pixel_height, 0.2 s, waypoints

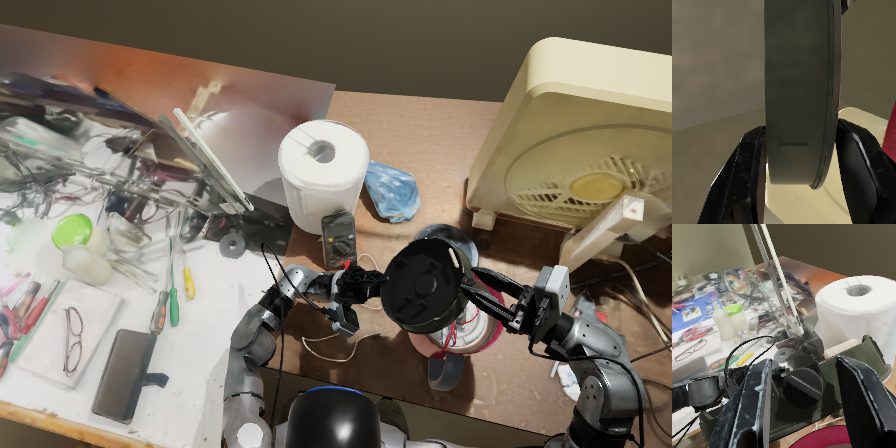R 190 593 193, -81 7 58, 58 24 78, 30. L 87 710 228, 71 -69 -17, 67 73 -17, 30. Camera 937, 0 90 43, 100 0 0

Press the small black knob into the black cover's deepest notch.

R479282349499499501501 L388282230499499499470
